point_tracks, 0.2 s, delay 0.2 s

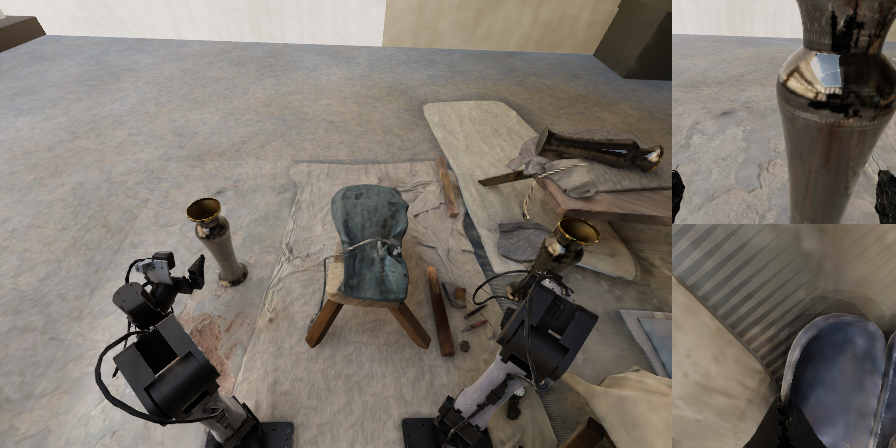R 512 330 850, 16 75 64, 78 31 -55, 3. L -405 91 809, 12 -71 69, 99 7 -10, 93. Camera 870, 0 -68 -73
0: (528.2, 317.4, 0.773)
1: (513.2, 338.9, 0.856)
2: (522.1, 343.1, 0.844)
10: (161.7, 297.2, 0.726)
11: (205.0, 259.6, 0.803)
12: (165.3, 256.0, 0.814)

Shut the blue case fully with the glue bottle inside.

0: (527.4, 319.1, 0.774)
1: (511.6, 340.3, 0.858)
2: (519.4, 344.1, 0.847)
10: (161.7, 297.2, 0.726)
11: (205.2, 259.6, 0.803)
12: (165.1, 256.0, 0.815)
